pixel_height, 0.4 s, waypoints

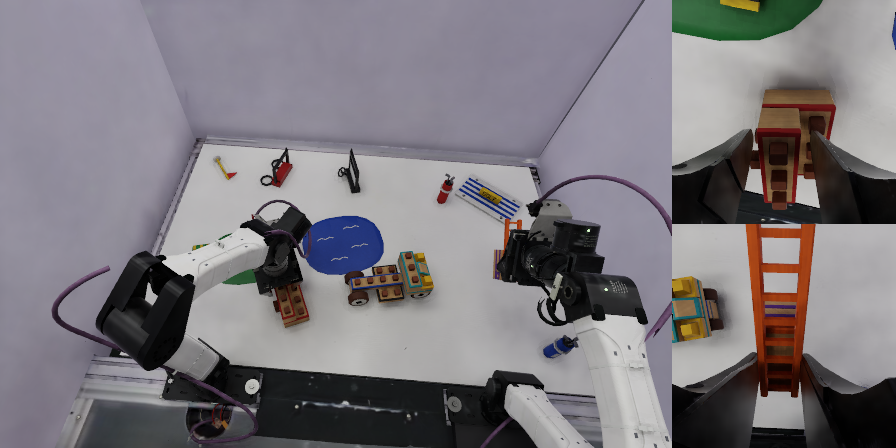R 378 650 346, 4 70 71, 100 0 -6, 31. L -113 823 369, -8 97 24, 95 0 32, 52. Camera 882, 2 83 56, 100 -3 0

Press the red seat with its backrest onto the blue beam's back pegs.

R512265232500500500469 L280287060500500500448
